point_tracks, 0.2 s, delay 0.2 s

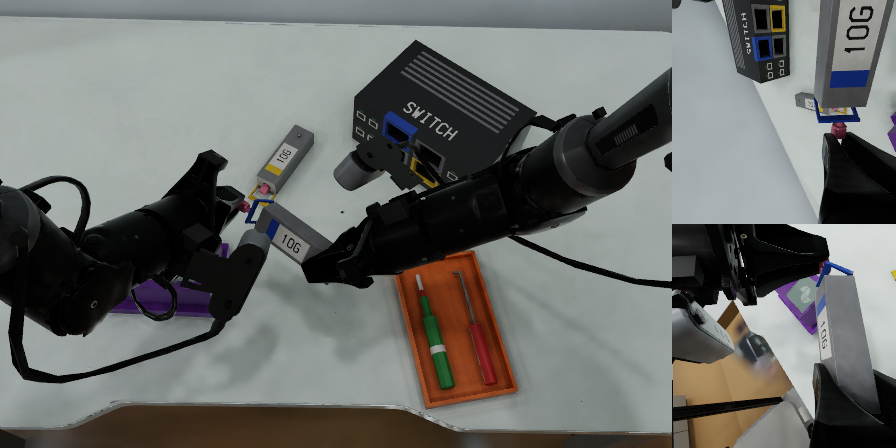R -14 39 623, -81 29 52, 45 -27 85, 24. L -109 -22 638, 39 -30 87, -43 78 45, 8. Camera 707, 1 -48 -88
0: (428.6, 229.4, 0.562)
1: (311.6, 271.1, 0.605)
2: (332.2, 256.6, 0.642)
10: (153.9, 240.3, 0.533)
11: (224.4, 213.8, 0.644)
12: (234.2, 191.5, 0.631)

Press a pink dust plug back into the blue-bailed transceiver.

0: (431.4, 230.4, 0.563)
1: (320.9, 267.7, 0.617)
2: (330.3, 261.1, 0.634)
10: (152.0, 238.7, 0.532)
11: (224.3, 209.2, 0.642)
12: (231.1, 193.4, 0.633)
